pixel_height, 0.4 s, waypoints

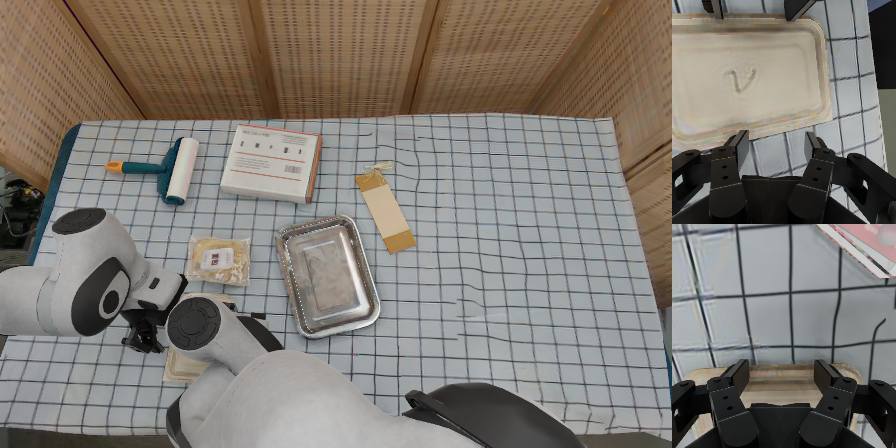R -214 851 80, -11 99 2, -9 1 -100, 60. L -338 829 97, 6 93 -37, -21 -35 -91, 50. Camera 870, 1 93 37, 100 -1 0

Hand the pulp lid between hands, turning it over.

R228347009499499500501 L164335042496506497499
